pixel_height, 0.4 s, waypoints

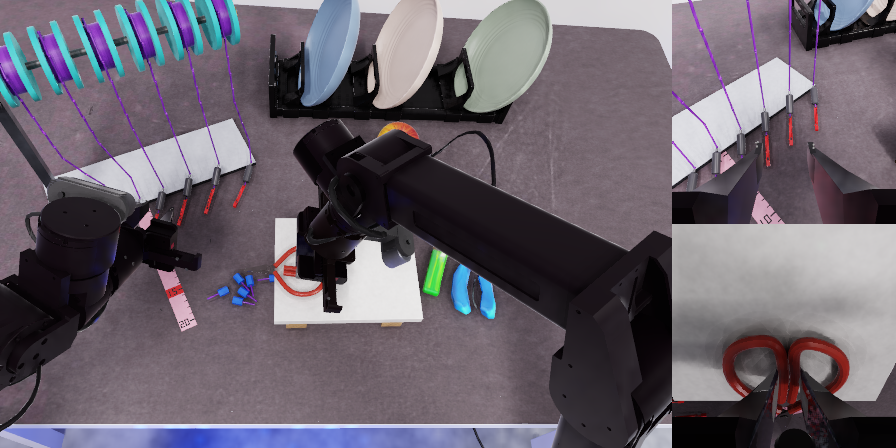R 5 628 298, -34 94 -2, 5 0 -100, 14. L -173 566 333, 20 52 83, 97 0 -24, 31. Camera 712, 7 86 50, 100 -8 0

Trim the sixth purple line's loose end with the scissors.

R302268084500500500486 L155215146500500500501
